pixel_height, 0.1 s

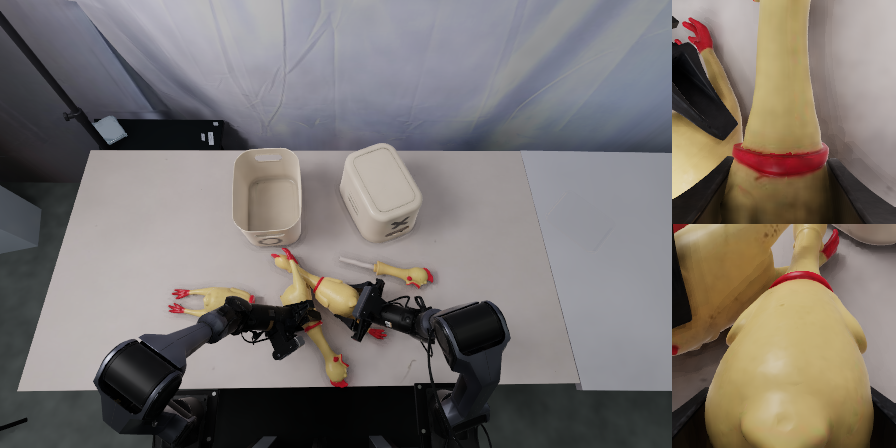R 46 940 177, -77 54 34, 42 2 91, 78. L -50 929 126, 67 74 5, -68 65 -35, 49. Camera 974, 2 92 39, 100 -2 0

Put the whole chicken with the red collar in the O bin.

R346302041501500500459 L308322040500497503458
